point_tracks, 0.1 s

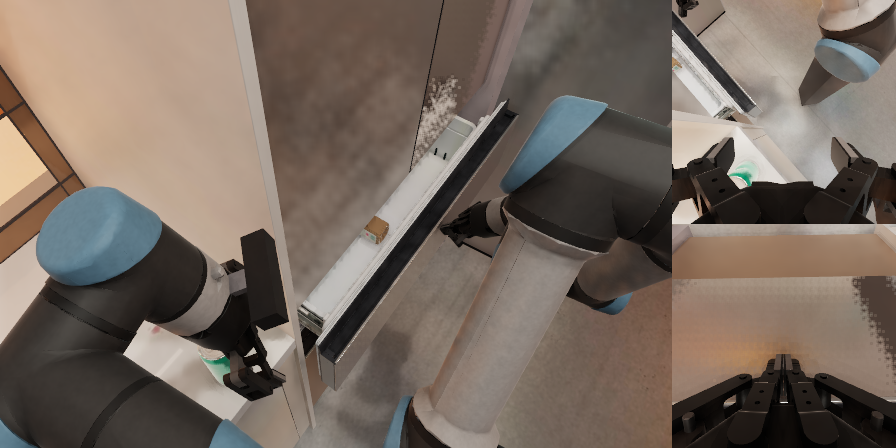R 258 10 1141, -46 16 87, -59 67 -44, 1. L -78 142 593, 34 47 81, 21 80 -56, 84. Camera 1152, 0 -54 -84
0: (486.6, 219.9, 1.037)
1: (450.8, 225.4, 1.146)
2: (446.2, 231.7, 1.136)
10: (216.2, 309.6, 0.495)
11: (277.0, 386.3, 0.564)
12: (264.6, 304.0, 0.622)

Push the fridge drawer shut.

0: (475.7, 214.1, 1.044)
1: (441.1, 220.4, 1.153)
2: (436.7, 226.2, 1.145)
10: (216.0, 309.6, 0.495)
11: (277.0, 386.3, 0.564)
12: (264.6, 303.9, 0.622)
